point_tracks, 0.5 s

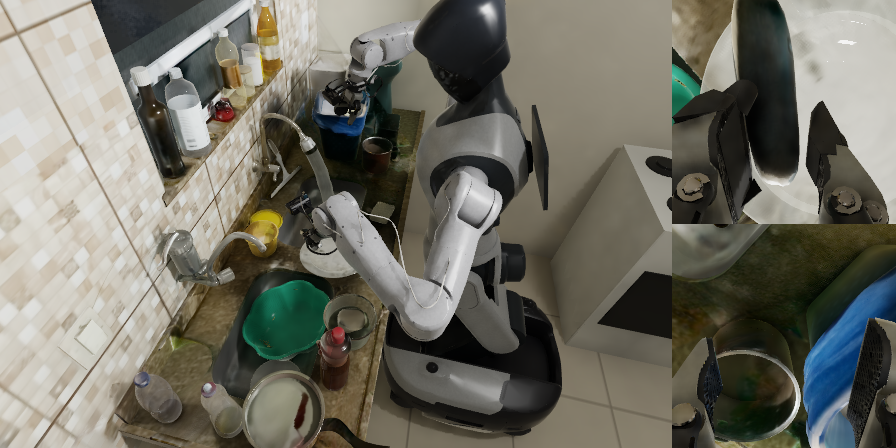R 33 -390 1442, -28 75 60, -53 -64 55, 64. L -61 45 1181, -25 29 92, 78 -51 37, 21. Camera 1129, 1 -71 -71
0: (354.8, 87.6, 1.370)
1: (351.1, 124.3, 1.419)
2: (338.8, 113.2, 1.465)
10: (324.8, 227.7, 1.070)
11: (321.4, 235.2, 1.189)
12: (310.5, 242.3, 1.173)

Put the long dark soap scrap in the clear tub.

0: (349.8, 110.8, 1.376)
1: (350.1, 146.2, 1.432)
2: (336.1, 135.1, 1.475)
10: (329.5, 244.1, 1.011)
11: (322.7, 254.1, 1.124)
12: (317.3, 257.9, 1.116)
